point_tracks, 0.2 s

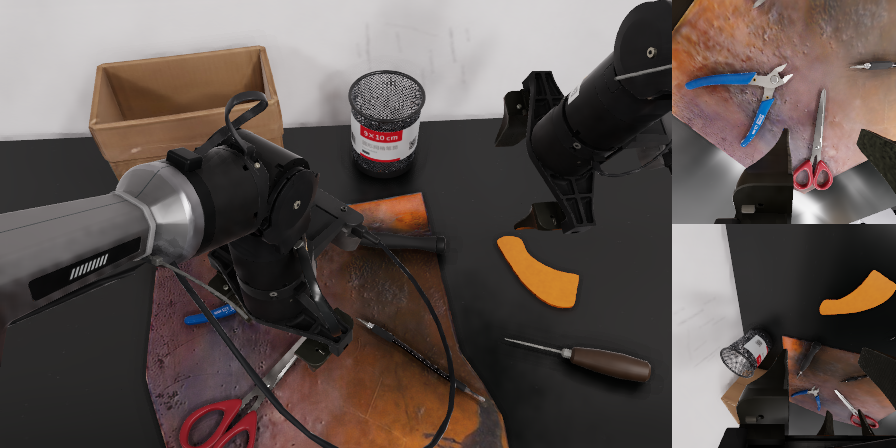R 177 -41 598, -20 32 93, 15 94 -29, 80. L -47 102 585, 2 59 81, 79 49 -37, 77. Camera 575, -2 -61 -79
0: (592.1, 122.8, 0.487)
1: (507.6, 134.4, 0.613)
2: (532.5, 230.6, 0.584)
10: (272.8, 263.6, 0.488)
11: (326.2, 361.3, 0.567)
12: (247.8, 304.5, 0.603)

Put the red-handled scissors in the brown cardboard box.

0: (514.6, 133.8, 0.536)
1: (449.7, 163.6, 0.661)
2: (456.3, 245.1, 0.612)
10: (277.5, 265.7, 0.487)
11: (329.4, 365.2, 0.564)
12: (252.0, 307.9, 0.602)
